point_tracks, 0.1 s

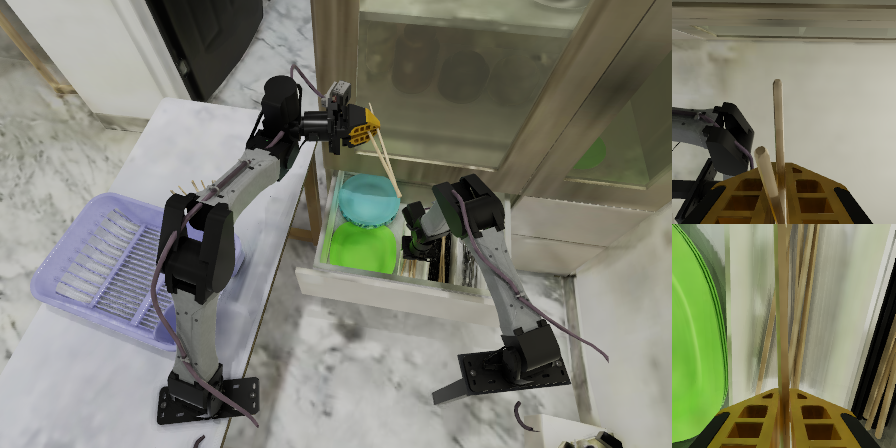R 248 98 1247, 2 35 94, 100 7 -5, 3. L 72 -189 757, 100 -1 -1, -2 -50 -87, 3. Camera 860, -2 -47 -88
0: (421.3, 243.5, 1.135)
1: (410.7, 254.7, 1.248)
2: (418.1, 255.2, 1.247)
10: (311.3, 126.4, 0.759)
11: (374.0, 121.5, 0.748)
12: (373.2, 130.0, 0.767)

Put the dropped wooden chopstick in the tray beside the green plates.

0: (419.7, 246.3, 1.148)
1: (411.5, 256.0, 1.262)
2: (417.8, 257.1, 1.260)
10: (311.3, 126.4, 0.759)
11: (374.0, 122.0, 0.749)
12: (373.3, 129.4, 0.766)
